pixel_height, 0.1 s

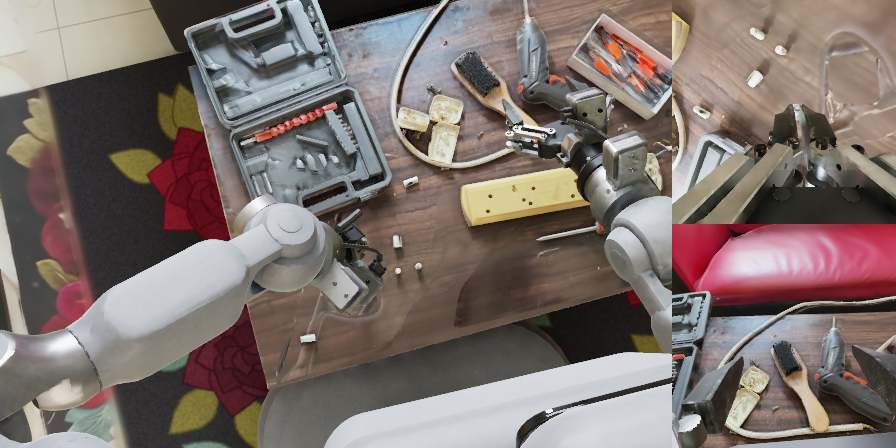R 268 1079 334, -28 59 76, 94 0 35, 88. L 37 1205 123, 33 94 6, -65 27 -71, 7. Camera 1274, 0 99 14, 100 0 0

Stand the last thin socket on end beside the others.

L360259068491489488493
